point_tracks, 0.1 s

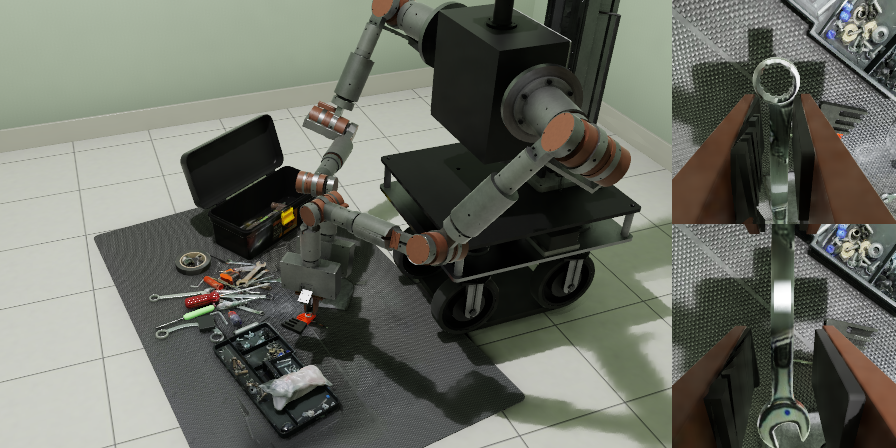R -41 176 1916, -11 95 30, -94 -20 28, 23. L -63 213 1865, -1 83 56, -94 -20 28, 13. Camera 1381, 0 -83 -56
0: (325.3, 248.2, 1.880)
1: (328.2, 292.9, 1.910)
2: (313.0, 289.3, 1.922)
10: (310.9, 270.2, 1.797)
11: (305.4, 306.0, 1.869)
12: (317.4, 308.9, 1.860)

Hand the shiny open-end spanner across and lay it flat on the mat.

0: (325.7, 245.4, 1.878)
1: (328.5, 290.2, 1.908)
2: (313.4, 286.6, 1.920)
10: (311.0, 270.3, 1.797)
11: (307.8, 306.5, 1.867)
12: (315.0, 308.3, 1.862)
